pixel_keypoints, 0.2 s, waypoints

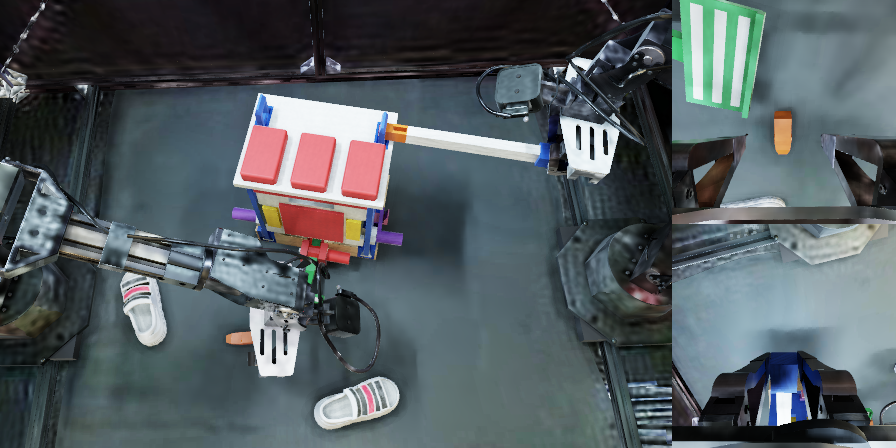R 283 -87 685, -8 37 93, -19 91 -38, 23. L -113 159 787, -26 39 88, 5 92 -39, 58. Camera 837, -1 -39 -92

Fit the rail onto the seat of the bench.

R763315496712385491712406504 L438625512424696510423613510
